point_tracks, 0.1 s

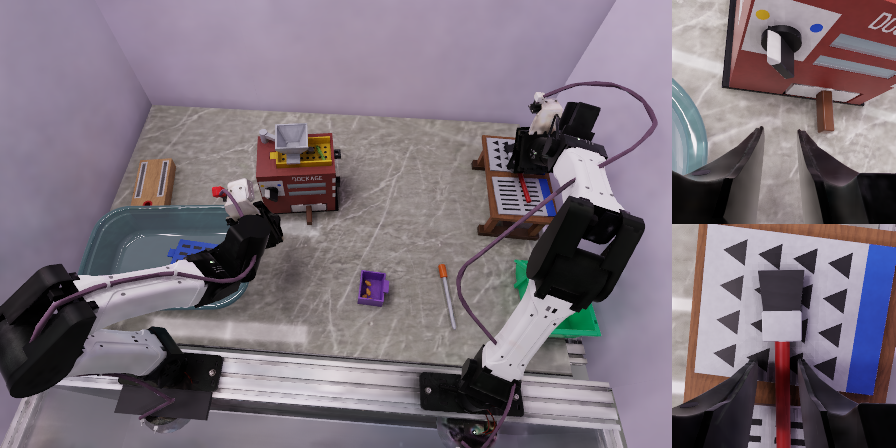R 436 -146 918, -2 -26 96, 100 -3 2, 29. L -146 -12 854, 7 -64 77, 94 -22 -26, 22. Camera 849, 1 -50 -87
0: (545.7, 169.4, 0.802)
1: (507.9, 163.4, 0.917)
2: (528.2, 162.9, 0.918)
10: (258.5, 256.2, 0.762)
11: (278.9, 216.5, 0.849)
12: (262.0, 220.7, 0.860)

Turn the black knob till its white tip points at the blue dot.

0: (545.6, 170.1, 0.803)
1: (513.8, 163.8, 0.918)
2: (522.1, 163.6, 0.919)
10: (259.1, 250.4, 0.768)
11: (282.2, 210.8, 0.853)
12: (259.9, 216.4, 0.868)
